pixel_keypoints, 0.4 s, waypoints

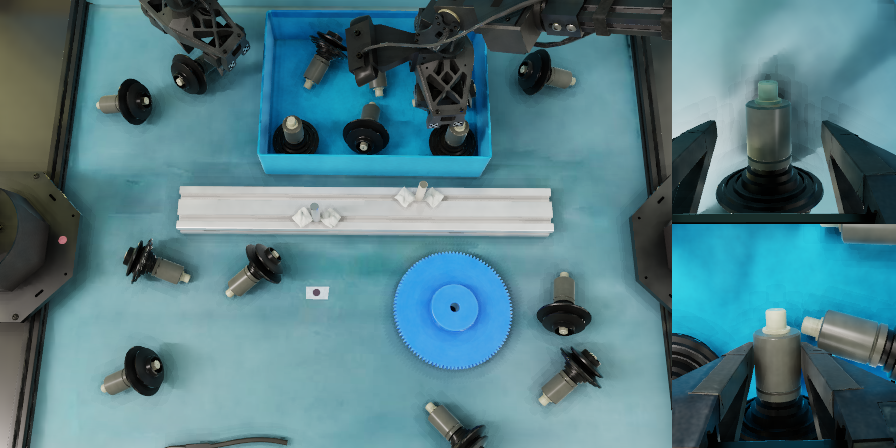R 132 -176 834, 1 27 96, -7 -96 27, 25. L -187 -244 875, 3 26 97, 80 57 -18, 56. Camera 801, -2 -27 -96

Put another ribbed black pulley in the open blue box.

R609243507596323510595303502 L351181510393277508352235508
